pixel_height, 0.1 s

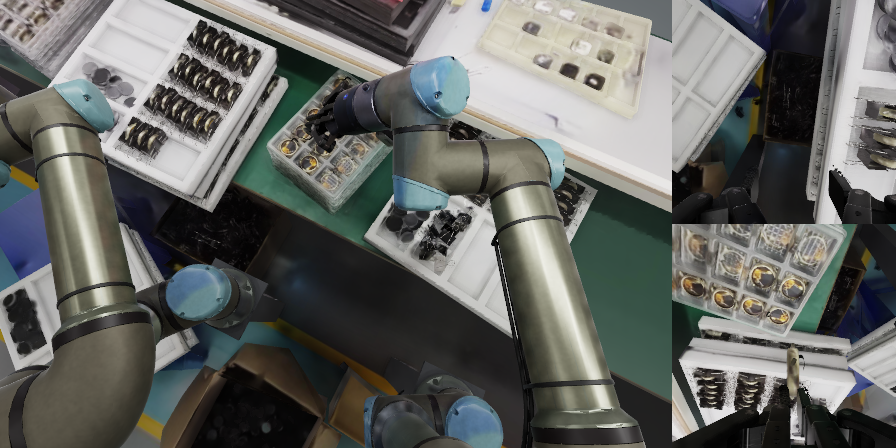R -44 648 372, -59 76 27, -33 8 -94, 9. L -516 746 312, 10 99 -4, 35 0 94, 61. Camera 1000, 0 97 26, 100 0 0

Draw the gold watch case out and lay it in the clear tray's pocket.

R314123350501499500491 L095172254500500500499
